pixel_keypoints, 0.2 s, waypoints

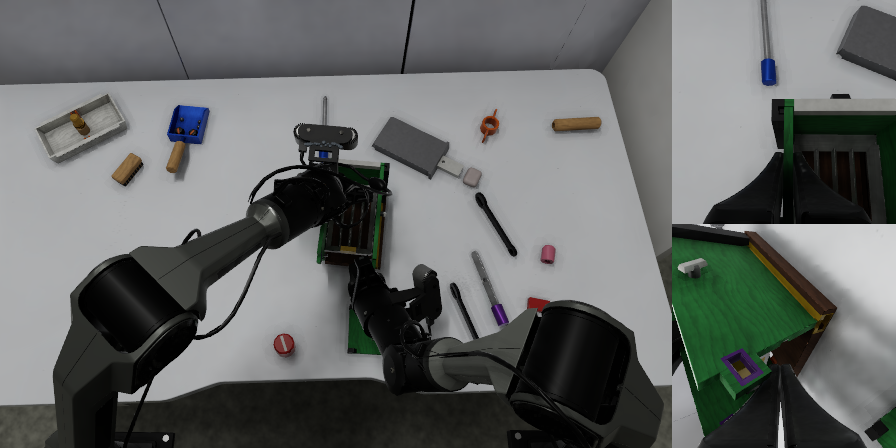R 35 72 844, -25 -51 82, 20 80 56, 0. L -12 -58 864, 8 -11 99, 99 10 -7, 6. Camera 853, -1 -40 -92

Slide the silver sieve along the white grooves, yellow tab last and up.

R541634495514548491516562492 L489460496504455497491453497
